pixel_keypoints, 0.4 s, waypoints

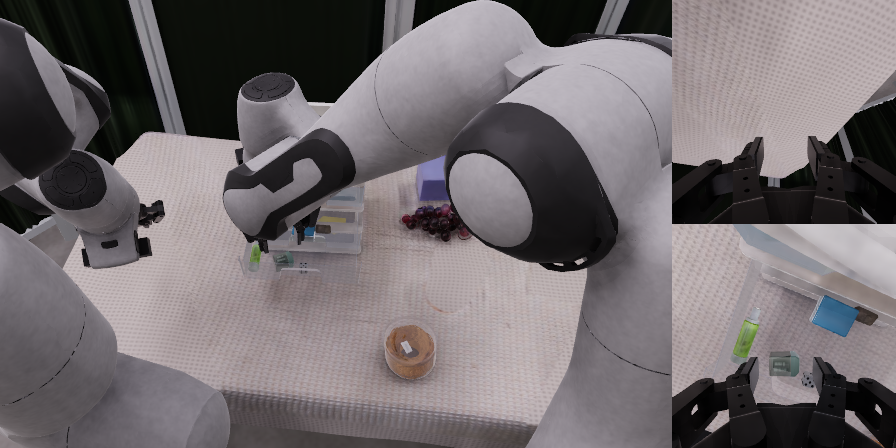R -93 27 992, -2 61 79, 95 -24 21, 49. L -347 -1 983, -14 15 98, -97 18 -17, 40. Camera 911, 1 -64 -77

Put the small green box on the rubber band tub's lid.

R443475523425548521466532522 L280481500277505499316494500
